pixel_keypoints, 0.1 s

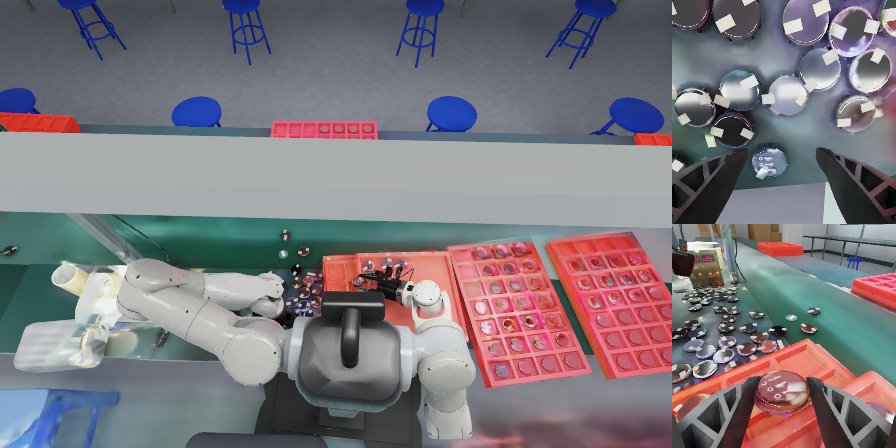R 80 200 1222, -82 -11 56, 42 -78 46, 40. L -191 351 1205, 4 60 80, 100 3 -7, 59. Camera 1283, 0 -51 -86

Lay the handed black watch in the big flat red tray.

R575602498540598502545581496 L434645501452669501426667498
